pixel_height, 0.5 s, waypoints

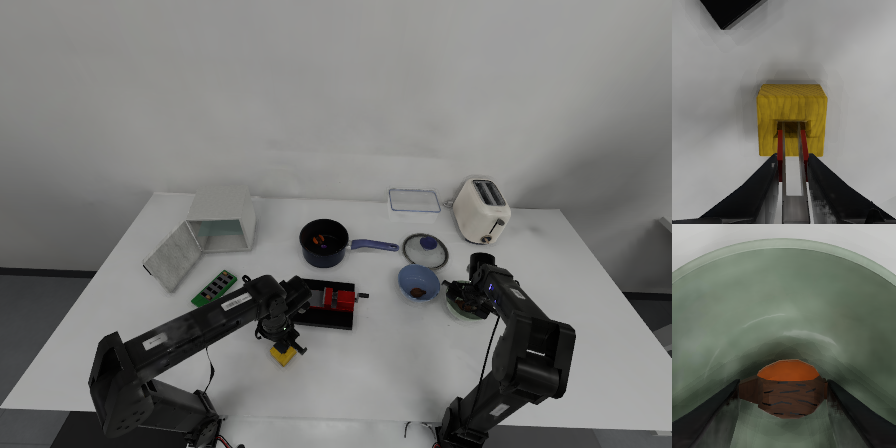R 429 801 403, 16 97 18, 79 -1 -62, 48. L -120 734 261, -1 100 0, 77 0 -63, 17. Camera 824, 2 73 68, 100 -3 0

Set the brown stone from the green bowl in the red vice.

R466301050500500500493 L280342090500500500497
